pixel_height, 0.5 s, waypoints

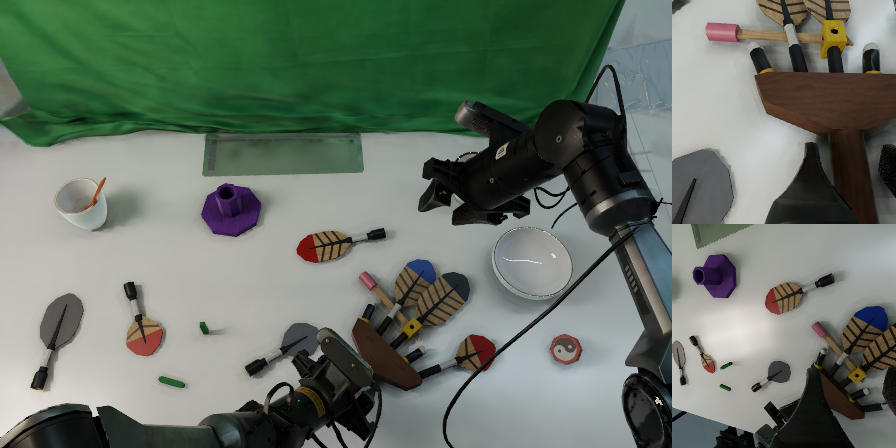R 148 601 384, -41 90 17, 89 43 -12, 46. L 45 804 219, 52 71 48, 68 -1 -73, 45. Camera 824, 1 86 51, 100 -2 0

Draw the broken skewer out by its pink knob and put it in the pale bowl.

R443208223500500500501 L358379020500500500455
